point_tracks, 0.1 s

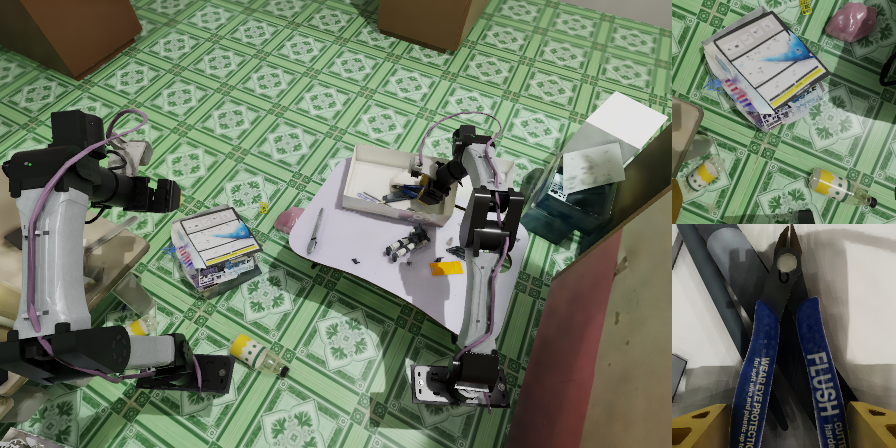R 255 -99 1073, -48 33 82, 25 -84 48, 51. L -374 -51 722, 5 8 100, 100 4 -5, 94. Camera 896, -1 -52 -85
0: (452.0, 172.5, 0.975)
1: (420.5, 200.2, 1.056)
2: (423.7, 181.1, 1.090)
10: (107.4, 187.3, 0.602)
11: (176.0, 199.5, 0.719)
12: (120.1, 197.1, 0.725)

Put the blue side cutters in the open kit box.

0: (452.0, 172.5, 0.975)
1: (419.7, 205.0, 1.048)
2: (424.4, 176.7, 1.098)
10: (107.3, 187.3, 0.602)
11: (176.0, 199.5, 0.719)
12: (120.1, 197.1, 0.725)
